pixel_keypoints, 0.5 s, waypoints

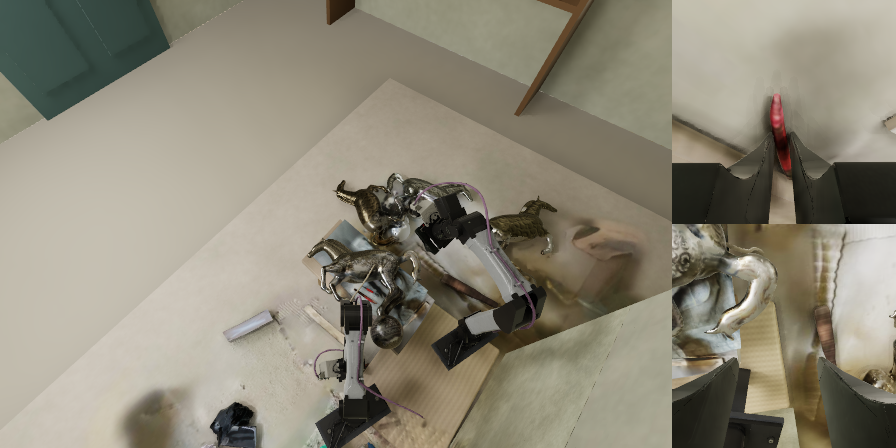R 325 61 1171, -25 13 96, 72 -63 28, 60. L 76 576 1386, -9 45 89, -15 -89 44, 12. Camera 1257, 0 -49 -87

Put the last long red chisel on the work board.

R616522500587539499604514501 L520704456514705458516712462
